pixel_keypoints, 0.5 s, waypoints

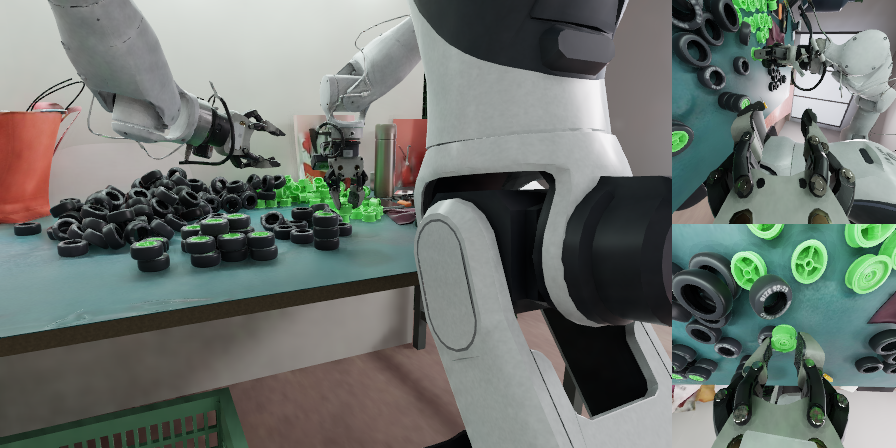R 22 -41 1024, -1 98 22, 94 -7 33, 32. L -114 -142 847, 71 15 68, 23 -97 -2, 46. Camera 248, 0 -97 -23

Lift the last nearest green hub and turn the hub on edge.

R540367462509438468521443477 L383359500444364500436411500
